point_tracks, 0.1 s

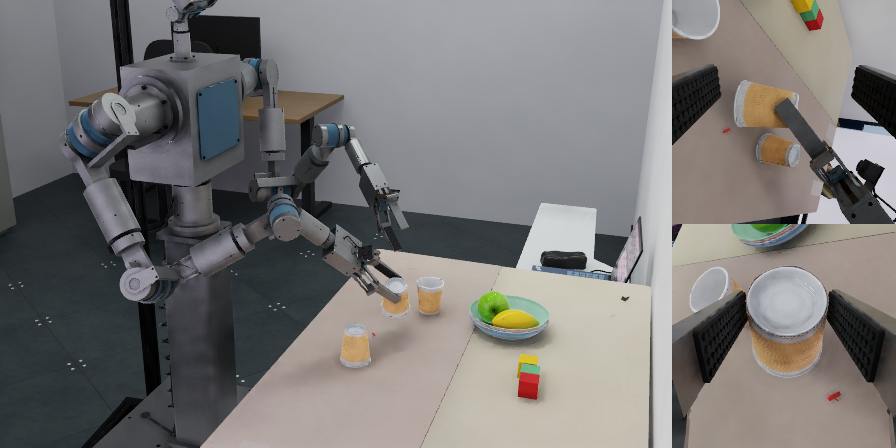R 139 150 1869, 72 52 46, -7 71 -70, 55. L 160 38 1961, 36 77 -52, 11 -59 -80, 84. Camera 906, 0 -94 -34
0: (359.2, 262.6, 1.814)
1: (395.9, 276.2, 1.895)
2: (395.2, 300.9, 1.843)
10: (382.1, 202.1, 2.023)
11: (405.1, 227.0, 1.919)
12: (397.8, 251.4, 2.003)

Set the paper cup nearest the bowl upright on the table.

0: (356.8, 258.4, 1.803)
1: (397.8, 266.6, 1.878)
2: (391.9, 294.7, 1.844)
10: (378.8, 200.0, 2.024)
11: (403.9, 219.5, 1.916)
12: (388.1, 249.3, 1.984)
